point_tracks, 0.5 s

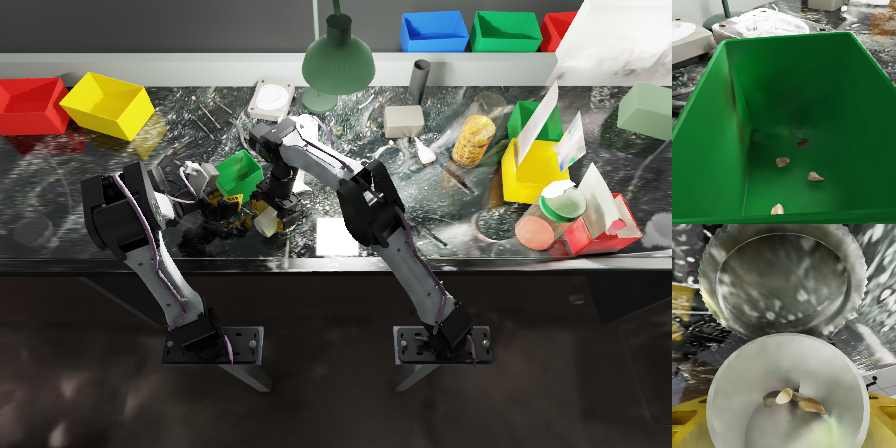R -155 -10 958, -30 74 61, 76 57 -31, 58. L -274 -98 1010, 73 -41 55, 64 69 -34, 94. Camera 890, 0 -48 -88
0: (282.3, 179.5, 0.885)
1: (260.1, 210.6, 0.970)
2: (283.3, 228.9, 0.946)
10: (183.4, 203.4, 0.943)
11: (240.5, 200.4, 0.990)
12: (215.8, 171.1, 1.029)

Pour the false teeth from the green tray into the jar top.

0: (286.5, 178.4, 0.897)
1: (266.6, 215.9, 0.966)
2: (277.6, 224.5, 0.954)
10: (184.5, 204.8, 0.950)
11: (240.9, 201.4, 0.996)
12: (217.3, 173.4, 1.036)
